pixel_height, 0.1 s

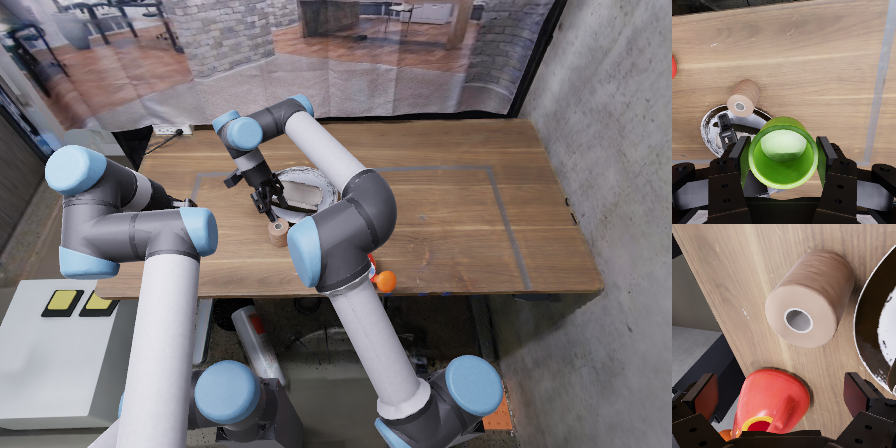R -168 920 665, 43 78 -46, 21 41 89, 85. L -340 693 497, 17 91 37, -98 13 12, 44. Camera 1054, 0 83 56, 100 1 0

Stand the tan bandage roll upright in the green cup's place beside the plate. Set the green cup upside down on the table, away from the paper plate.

R302203159469526524501 L229208335521515494460
